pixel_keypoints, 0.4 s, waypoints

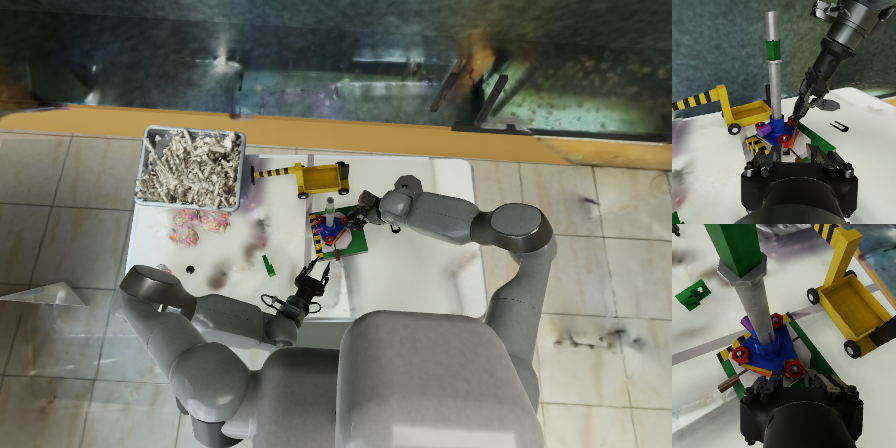R 35 -11 1370, -43 13 89, 36 -88 30, 31. L -39 115 1272, 37 -65 67, 91 40 -12, 37. Camera 1388, 1 -31 -95

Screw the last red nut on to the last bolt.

R529484489509500491513484489 L471599500497562500478549500
